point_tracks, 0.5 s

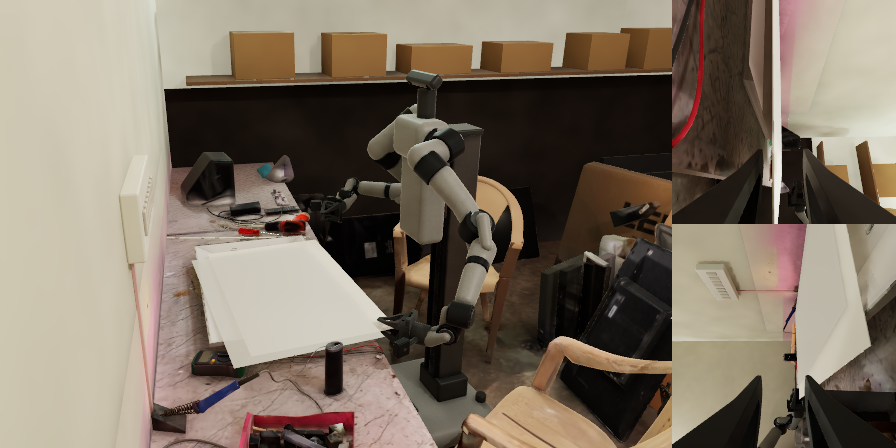R -49 -30 2241, -50 30 -81, 0 94 35, 27. L 124 274 1614, -90 -16 41, 1 -94 -35, 26. Camera 880, 0 -94 -34
0: (338.8, 207.1, 2.339)
1: (323.1, 210.1, 2.233)
2: (323.2, 221.8, 2.249)
10: (423.6, 335.0, 1.565)
11: (381.9, 317.0, 1.606)
12: (381.2, 331.7, 1.622)

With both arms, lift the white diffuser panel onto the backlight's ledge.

0: (338.8, 207.1, 2.339)
1: (323.1, 210.1, 2.233)
2: (323.3, 221.8, 2.250)
10: (426.9, 333.8, 1.577)
11: (386.0, 315.3, 1.623)
12: (385.5, 330.2, 1.639)
